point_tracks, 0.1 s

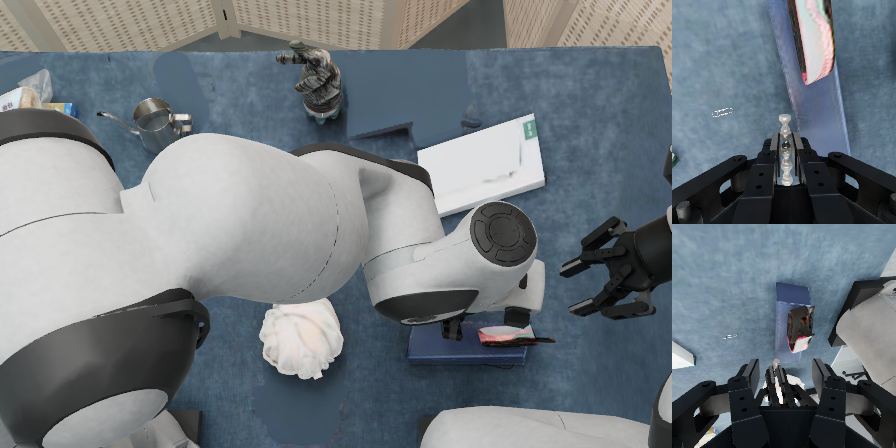R 328 87 871, -61 45 66, 5 85 -53, 48. L 166 120 941, 0 34 94, -18 93 -33, 10. Camera 1017, 0 -33 -94
0: (660.2, 251.3, 0.793)
1: (571.2, 266.1, 0.890)
2: (583.7, 311.3, 0.853)
10: (464.2, 285.3, 0.828)
11: (447.5, 315.6, 0.936)
12: (450.1, 295.6, 0.946)

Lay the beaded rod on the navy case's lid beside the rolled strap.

0: (661.0, 253.9, 0.792)
1: (571.5, 268.2, 0.889)
2: (584.0, 313.5, 0.852)
10: (468.0, 318.6, 0.825)
11: (452.7, 341.7, 0.935)
12: (451.7, 328.0, 0.942)
